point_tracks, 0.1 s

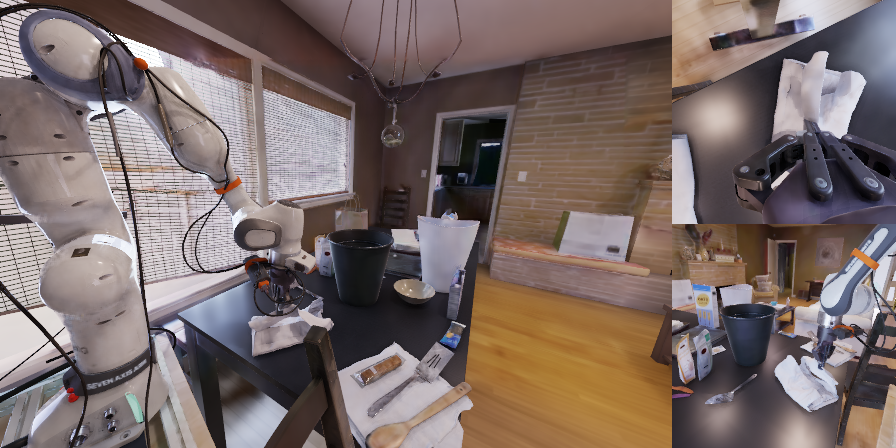R -175 270 722, -15 94 29, -54 -33 78, 3. Camera 544, 1 -97 -23
0: (282.6, 277.4, 0.687)
1: (280.6, 313.8, 0.713)
2: (278.0, 309.3, 0.730)

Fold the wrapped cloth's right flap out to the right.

0: (285.4, 293.5, 0.633)
1: (280.1, 322.0, 0.691)
2: (277.7, 316.4, 0.704)
